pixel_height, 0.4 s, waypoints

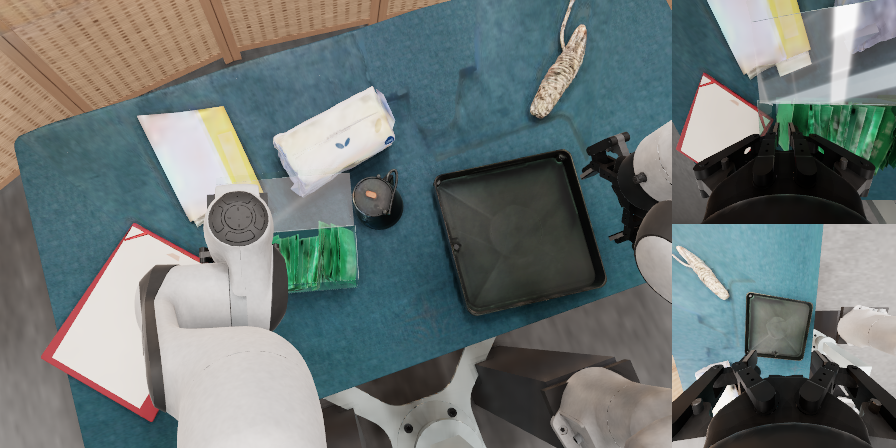R 367 713 169, 0 100 -3, 33 -2 -94, 85. L -168 928 121, -17 99 -2, 98 17 8, 15. Camera 1022, 0 98 20, 100 0 0

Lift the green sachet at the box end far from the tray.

L238259099500500504499
